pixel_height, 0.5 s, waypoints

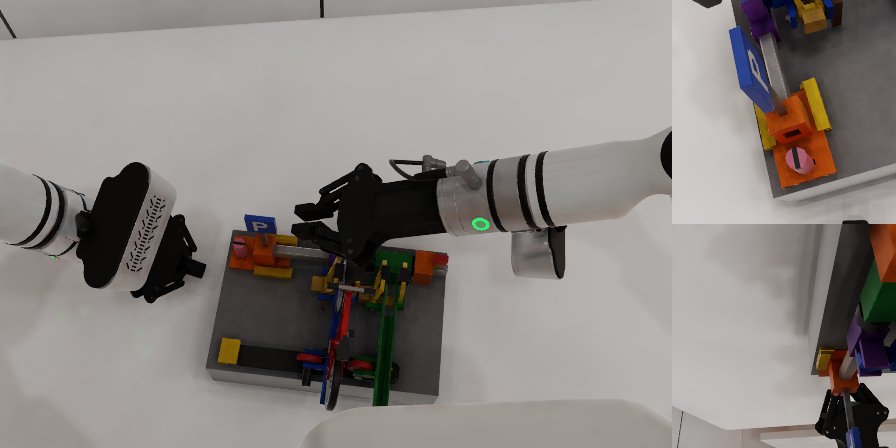R -26 607 288, -86 50 11, -12 1 -99, 12. L -148 718 287, 46 88 12, -32 29 -90, 0. Camera 753, 0 91 43, 100 0 0

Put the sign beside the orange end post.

R314221149500500500499 L194268035
